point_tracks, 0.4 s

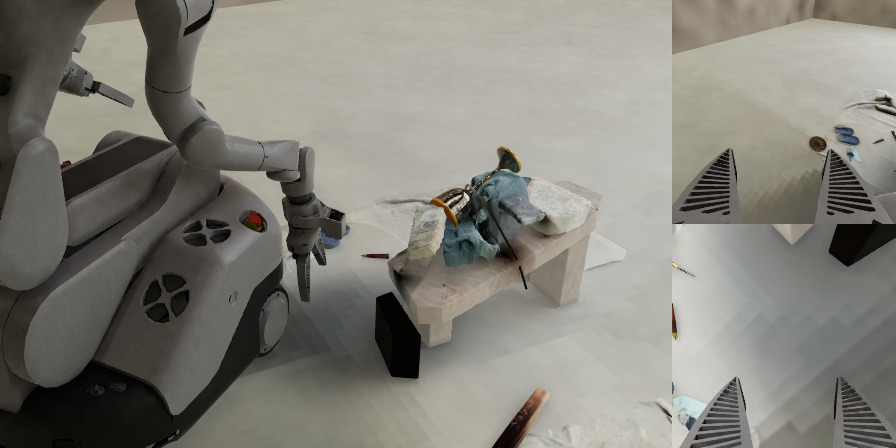R -52 132 1981, 11 79 60, -29 60 -74, 119. L -524 -291 1922, 35 19 92, 89 25 -39, 119. Base. Camera 1199, 0 -86 -51
0: (307.5, 240.2, 1.909)
1: (322.6, 261.0, 2.033)
2: (304.7, 299.4, 1.929)
10: (74.7, 79.1, 1.812)
11: (131.9, 103.0, 1.895)
12: (85.0, 91.7, 1.950)
base: (0.000, 0.000, 0.000)

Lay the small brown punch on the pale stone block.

0: (307.5, 240.2, 1.909)
1: (322.5, 261.0, 2.033)
2: (304.7, 299.3, 1.929)
10: (74.7, 79.1, 1.812)
11: (131.9, 102.9, 1.895)
12: (85.0, 91.7, 1.950)
base: (0.017, -0.012, 0.012)
